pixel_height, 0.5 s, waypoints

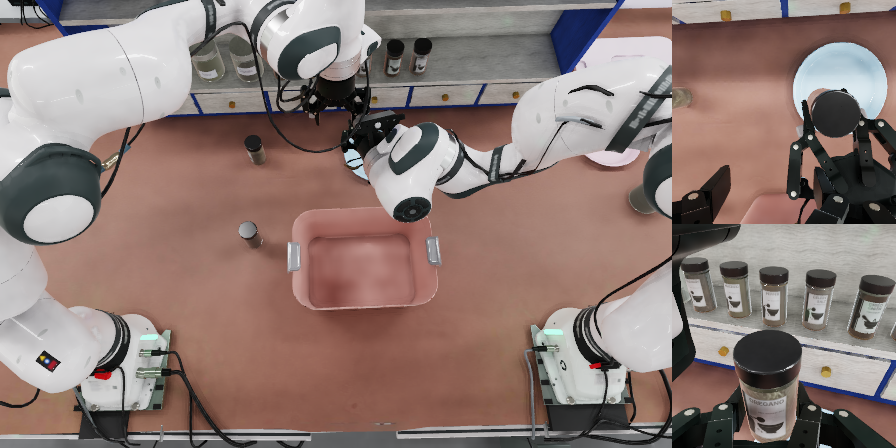R 53 873 586, -24 47 85, 96 -1 28, 43. L -6 789 536, -1 100 -2, 100 1 -2, 72. Camera 1045, -1 94 35, 100 1 0

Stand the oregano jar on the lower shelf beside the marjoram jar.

R431090187502508502460 L300158218502574499499
